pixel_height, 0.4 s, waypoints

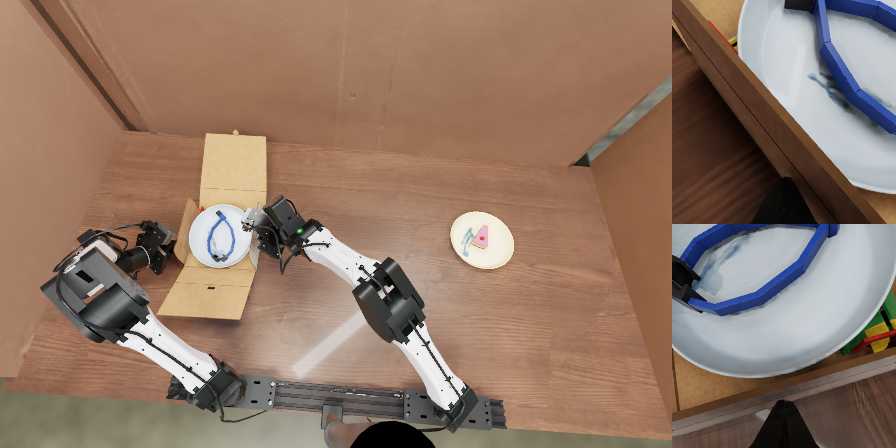R -191 866 377, -64 73 25, 34 -2 94, 0. L -421 884 365, 51 62 60, 74 3 -67, 0. Camera 932, 2 90 44, 100 -2 0

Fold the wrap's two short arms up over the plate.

R259243057498498500500 L184242054503503494500
